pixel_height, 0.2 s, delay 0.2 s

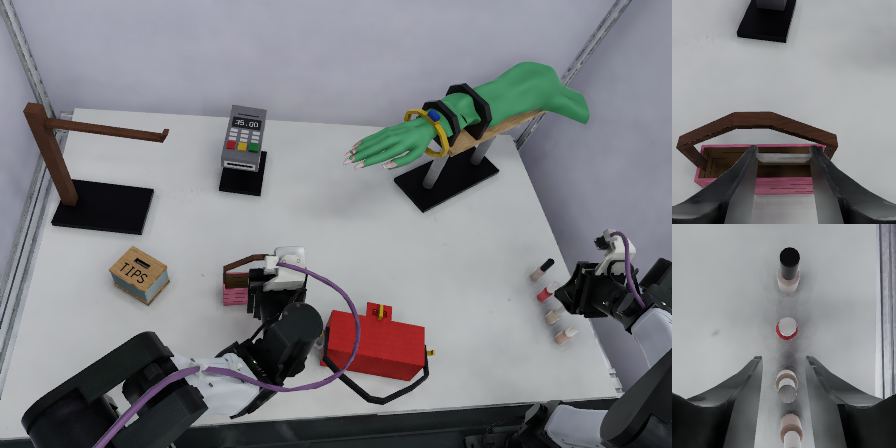R 611 768 457, -8 62 78, 99 0 11, 32. L 26 735 422, -16 10 98, 99 -1 16, 39. Camera 859, 15 80 58, 98 -18 0

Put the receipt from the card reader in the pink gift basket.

R568291091500500500499 L271273108496499499494
